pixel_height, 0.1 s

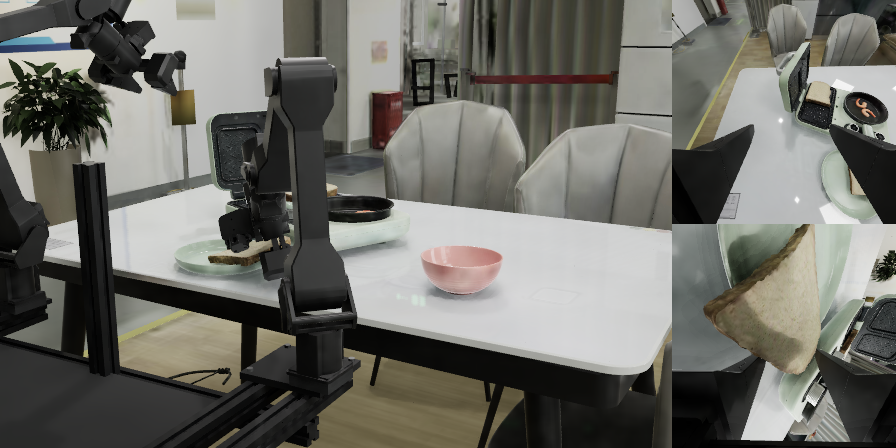R -114 387 1423, -3 67 75, -24 -73 64, 58. L -348 124 1597, 40 61 68, 85 2 -52, 86. Camera 427, 0 24 97, 100 1 0

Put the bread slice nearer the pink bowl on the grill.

R271239051512498491499 L154090302
